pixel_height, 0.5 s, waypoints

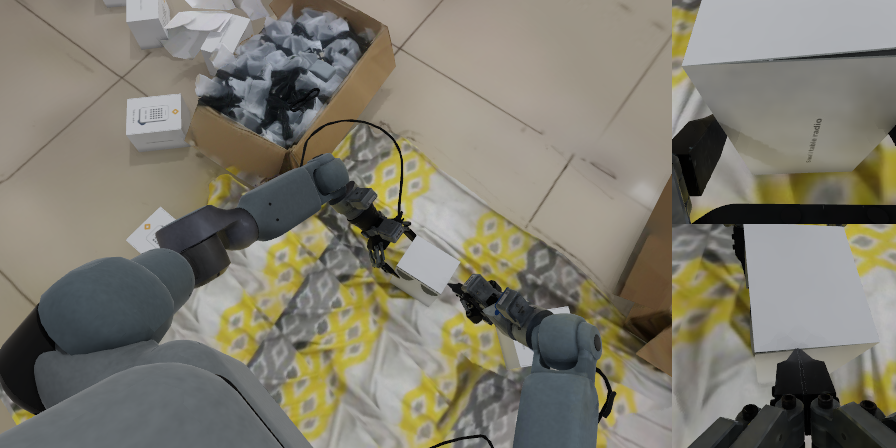R 252 1025 245, -43 75 50, 63 -14 76, 0. L 175 1096 320, 67 56 -49, -59 0 -81, 91. Camera 1181, 0 93 36, 100 0 0

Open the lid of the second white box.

R452290163501500501500 L409262085500500500492
